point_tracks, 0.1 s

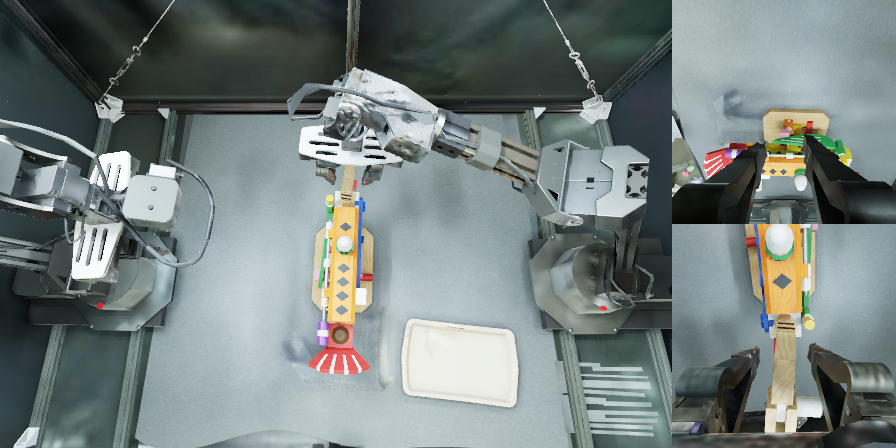R 22 -74 657, 1 32 95, -99 -11 4, 43. L -240 21 536, 31 32 90, 2 -94 33, 25. Camera 828, 0 -32 -95
0: (350.9, 143.0, 0.543)
1: (367.4, 181.8, 0.656)
2: (330.3, 178.0, 0.658)
10: (82.5, 208.2, 0.429)
11: (163.3, 223.5, 0.544)
12: (157.9, 255.2, 0.529)

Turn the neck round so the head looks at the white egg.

0: (351.5, 142.3, 0.541)
1: (367.8, 181.3, 0.653)
2: (330.1, 177.3, 0.656)
10: (82.5, 208.1, 0.429)
11: (163.4, 223.0, 0.544)
12: (157.9, 255.4, 0.529)
